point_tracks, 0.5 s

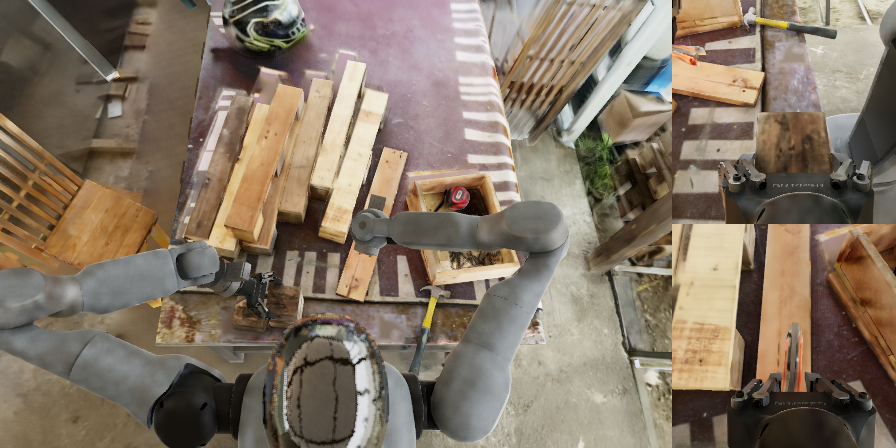R 108 33 1306, 10 8 99, 96 25 -12, 28. L -144 211 1182, 58 41 71, -10 89 -44, 82. Camera 1282, 1 -43 -90
0: (371.2, 232.8, 1.187)
1: (364.5, 233.0, 1.309)
2: (379.9, 237.0, 1.303)
10: (250.8, 288.7, 1.097)
11: (279.6, 321.1, 1.159)
12: (285.5, 284.2, 1.204)

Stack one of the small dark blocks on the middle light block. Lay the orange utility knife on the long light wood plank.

0: (367.4, 234.5, 1.204)
1: (363.7, 235.2, 1.325)
2: (374.0, 238.3, 1.321)
10: (250.7, 288.6, 1.097)
11: (280.0, 317.8, 1.163)
12: (284.9, 287.2, 1.200)
